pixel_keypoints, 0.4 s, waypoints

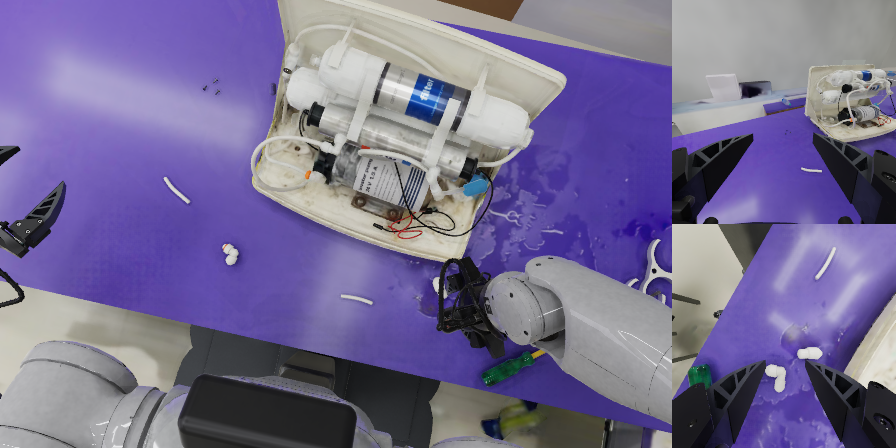R 202 134 889, -19 18 96, -32 -94 12, 51. L -404 -71 742, 57 -72 40, 80 60 -7, 90. Camera 945, 0 -17 -99

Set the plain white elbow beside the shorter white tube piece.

R669626495640667494629597498
